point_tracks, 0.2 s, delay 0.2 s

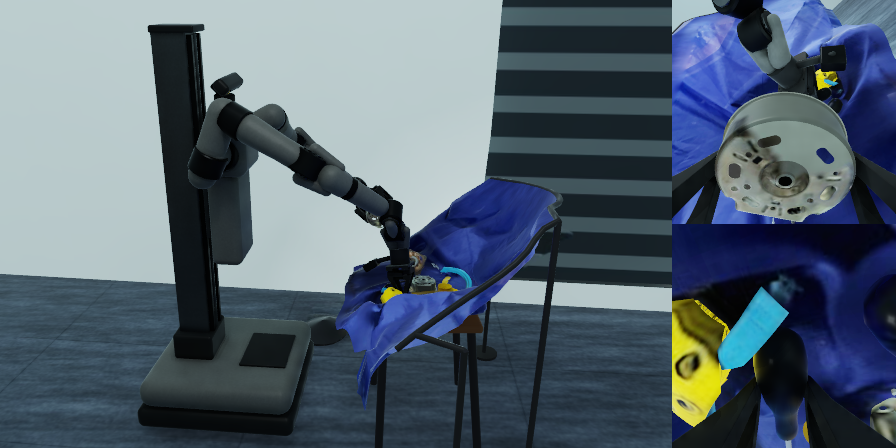R 195 204 1800, 10 99 6, 32 -9 94, 27. L 136 -37 2023, 16 47 -87, -70 67 23, 77. Camera 830, 0 -94 -34
0: (399.4, 253.3, 1.793)
1: (401.4, 295.8, 1.778)
2: (404.9, 292.6, 1.822)
10: (369.8, 196.9, 2.128)
11: (366.9, 222.6, 2.034)
12: (388.2, 202.6, 2.012)

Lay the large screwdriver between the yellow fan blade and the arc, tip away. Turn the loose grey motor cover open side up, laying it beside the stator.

0: (399.4, 253.4, 1.793)
1: (400.9, 296.4, 1.770)
2: (405.4, 292.3, 1.829)
10: (369.8, 196.9, 2.127)
11: (368.8, 220.8, 2.032)
12: (386.3, 204.3, 2.014)
